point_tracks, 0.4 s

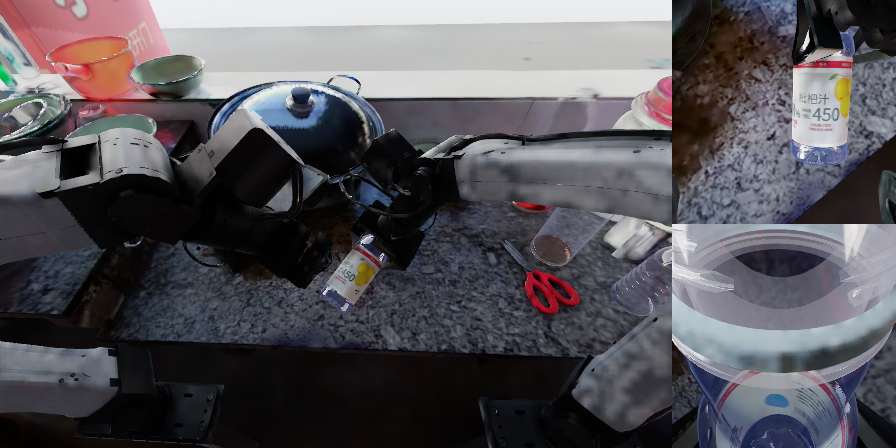R 66 53 563, -31 52 80, 81 59 -7, 64. L -54 28 444, 39 21 90, 77 46 -44, 98. Camera 566, -3 -66 -75
0: (403.2, 217.9, 0.468)
1: (353.2, 239.1, 0.566)
2: (390.2, 266.1, 0.561)
10: (245.2, 226.6, 0.337)
11: (330.1, 264.0, 0.418)
12: (271.8, 224.5, 0.471)

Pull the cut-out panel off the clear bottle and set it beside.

0: (409.2, 222.3, 0.499)
1: (362.9, 250.4, 0.590)
2: (394.4, 276.7, 0.572)
10: (283.3, 249.0, 0.377)
11: (357.3, 277.7, 0.454)
12: (303.0, 237.3, 0.510)
